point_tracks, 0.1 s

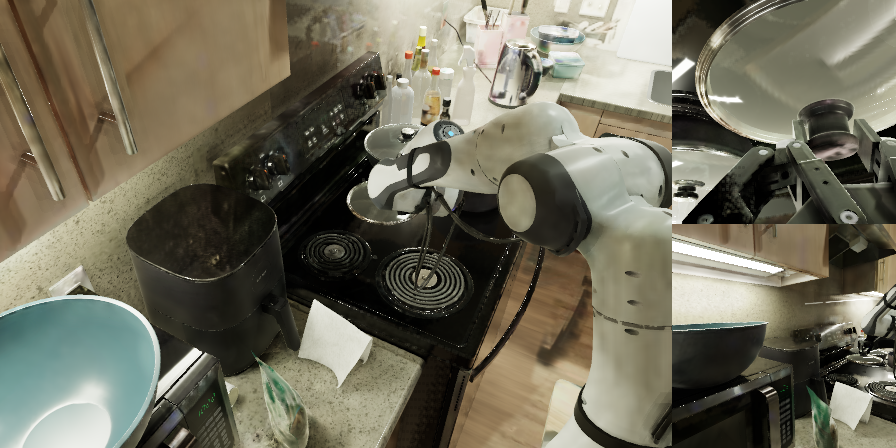R 126 -86 1245, -25 24 94, -93 21 -30, 40. Camera 923, 0 -77 -64
0: (404.3, 173.9, 1.132)
1: (396.7, 187.6, 1.254)
2: (375.2, 192.0, 1.236)

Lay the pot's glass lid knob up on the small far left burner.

0: (380.6, 188.5, 1.092)
1: (365.2, 201.6, 1.207)
2: (358.0, 203.9, 1.200)
